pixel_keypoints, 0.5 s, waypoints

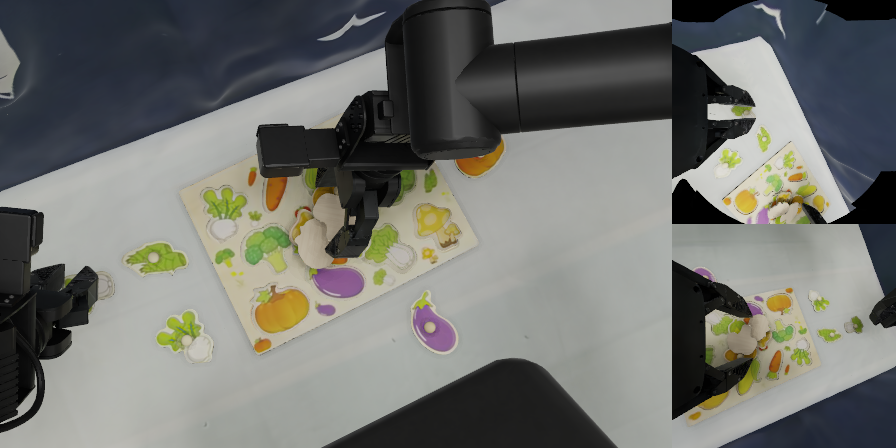R -7 -13 1076, -28 38 88, -15 -92 35, 78. L -293 60 1025, 5 -26 96, 99 10 -2, 25. Camera 1088, 0 -22 -98

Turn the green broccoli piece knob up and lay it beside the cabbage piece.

R520424512497548511484433511 L199639500260584500216577500
